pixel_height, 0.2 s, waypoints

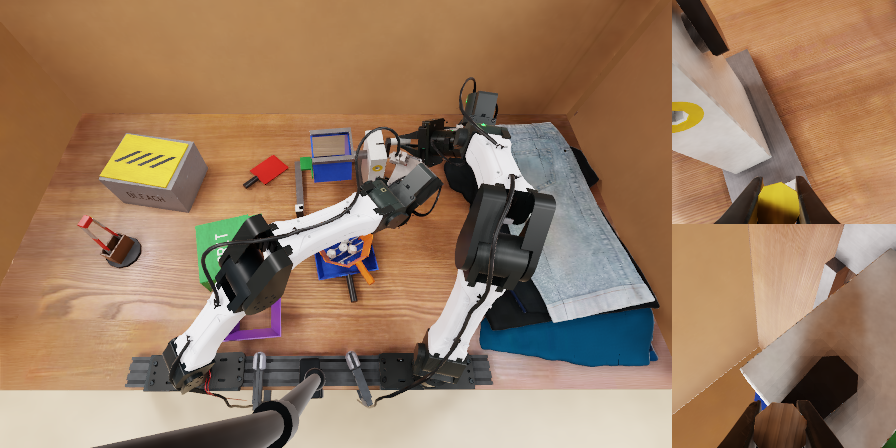R 165 623 550, -71 50 50, 7 76 -65, 18. L 137 677 449, 12 67 73, 94 16 -29, 16. Camera 805, 0 89 46, 100 0 0

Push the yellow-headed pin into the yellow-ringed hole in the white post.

R403141182500500500496 L390186157517516519484
